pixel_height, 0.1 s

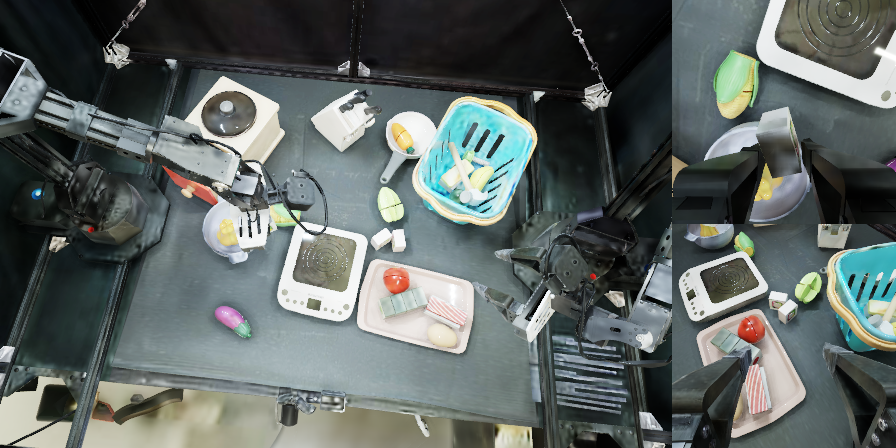R 267 685 182, -67 50 55, 64 1 76, 60. L -130 761 288, 10 99 2, 13 0 -99, 24. Camera 877, 2 93 36, 100 -2 0

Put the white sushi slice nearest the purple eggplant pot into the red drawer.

R490271192500500500501 L245209142500481489476
